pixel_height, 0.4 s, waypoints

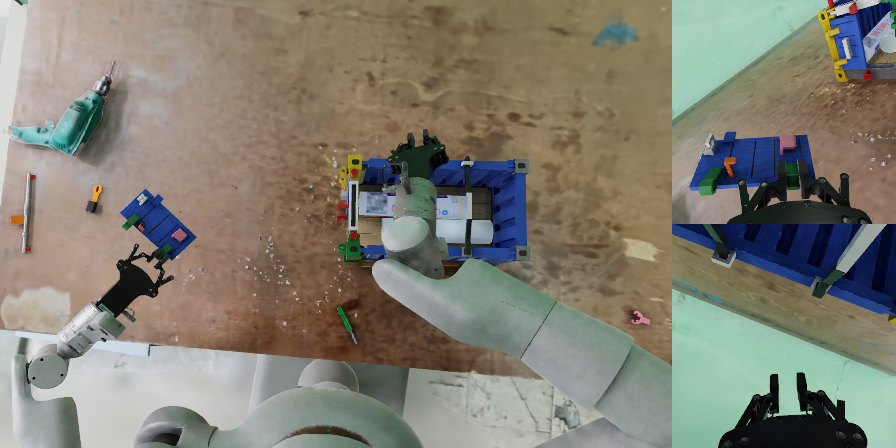R 131 835 233, 14 65 74, -92 36 -14, 17. L -327 992 56, 64 18 74, 65 38 -66, 11. Camera 1150, 0 99 12, 100 0 0

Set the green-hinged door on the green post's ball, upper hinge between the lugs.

R414098359528484460499 L207188197527514539489
